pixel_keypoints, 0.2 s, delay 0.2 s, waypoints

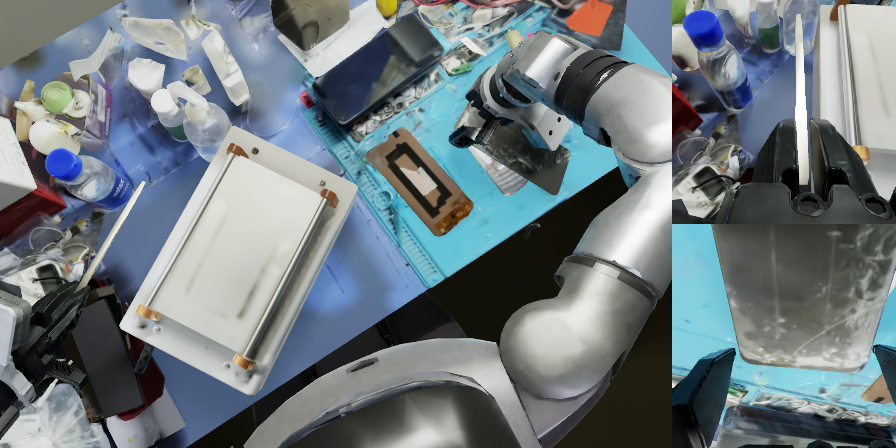R 180 -143 740, -16 9 98, -55 82 -17, 81. L -258 67 554, 33 -62 71, 92 39 -8, 7. Camera 724, 0 -19 -98

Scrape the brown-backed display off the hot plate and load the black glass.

R678298509655301507617385508 L150752501251607500233595499
